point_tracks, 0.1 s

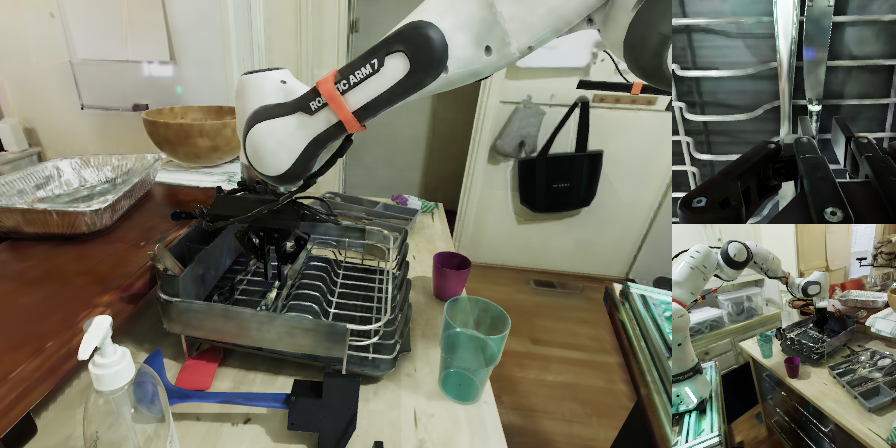R -113 91 680, -3 90 44, -98 -10 16, 18. Camera 465, 3 -90 -44
0: (271.0, 213.9, 0.628)
1: (284.2, 274.8, 0.677)
2: (264.6, 272.2, 0.683)

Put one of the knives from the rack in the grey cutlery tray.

0: (271.2, 217.4, 0.631)
1: (284.4, 277.8, 0.680)
2: (264.9, 275.3, 0.686)
